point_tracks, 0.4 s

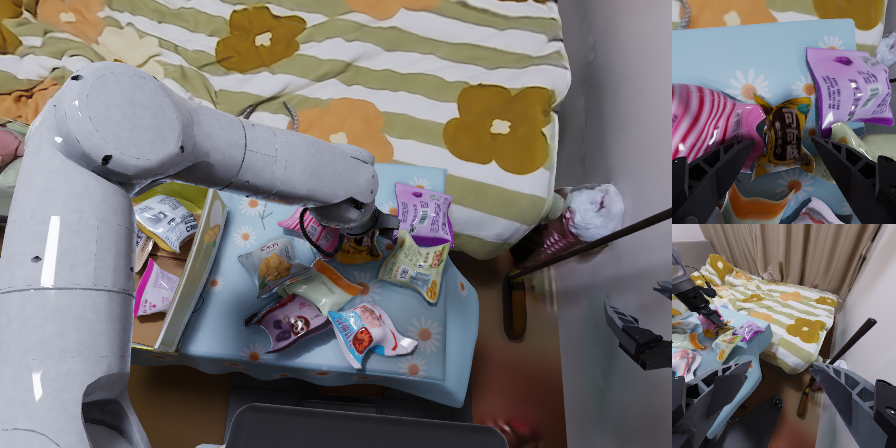R 427 108 659, -27 -52 81, 94 -31 11, 79. L 50 12 884, 17 25 95, 96 18 -22, 70. Camera 881, 0 -35 -94
0: (716.1, 364.8, 0.562)
1: (606.5, 311.6, 0.653)
2: (667.2, 288.4, 0.665)
10: (353.7, 213.1, 0.770)
11: (385.8, 235.0, 0.874)
12: (339.6, 226.2, 0.895)

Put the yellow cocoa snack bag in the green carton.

10: (354.8, 216.4, 0.785)
11: (385.4, 237.9, 0.889)
12: (341.8, 229.7, 0.909)
